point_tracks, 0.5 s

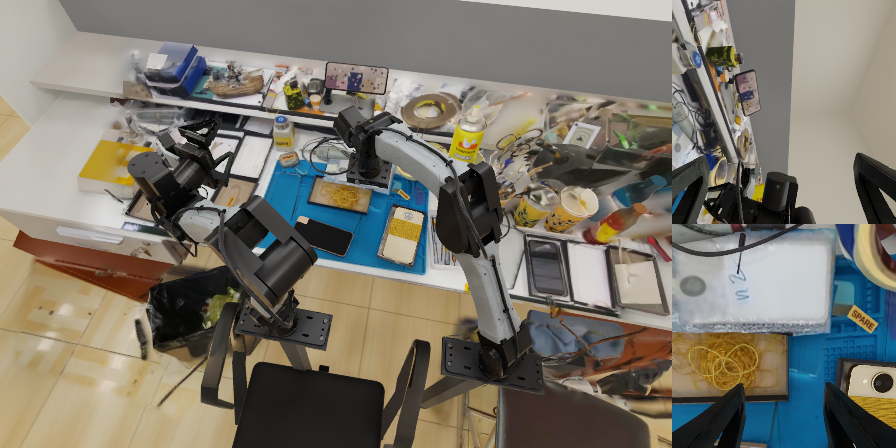R 87 -110 940, 9 25 96, 97 17 -14, 54. L -241 -175 764, 45 -76 47, -1 -53 -85, 97. Camera 838, 0 -53 -85
0: (369.3, 162.1, 0.825)
1: (355.5, 179.1, 0.946)
2: (383.9, 183.6, 0.935)
10: (185.0, 180.8, 0.707)
11: (213.2, 118.9, 0.714)
12: (228.9, 159.5, 0.813)

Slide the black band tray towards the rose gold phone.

0: (369.8, 181.2, 0.870)
1: (359.7, 199.4, 0.986)
2: (380.0, 202.5, 0.978)
10: (185.0, 180.9, 0.707)
11: (213.2, 118.8, 0.714)
12: (229.0, 159.8, 0.814)
